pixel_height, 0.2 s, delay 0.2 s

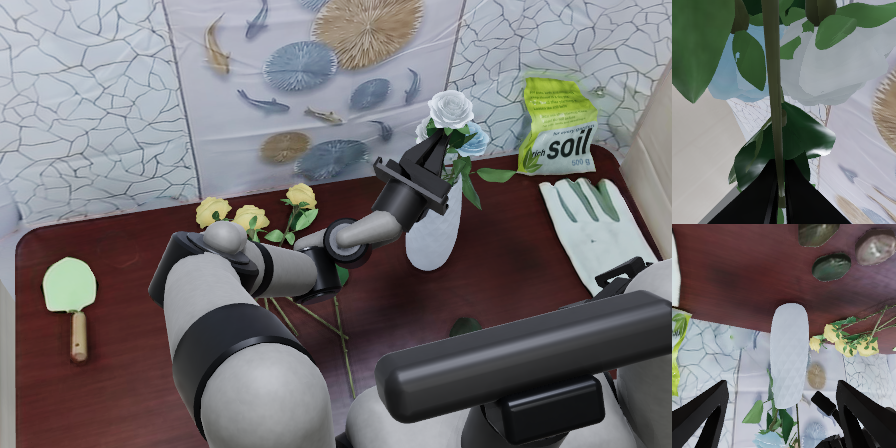R 320 946 511, -45 72 53, -76 0 -65, 69. L 140 825 685, 54 -37 76, -83 -10 54, 4. Camera 1138, 0 83 55, 100 0 0

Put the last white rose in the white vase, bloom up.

R585298192500500500501 L440166250498501499496
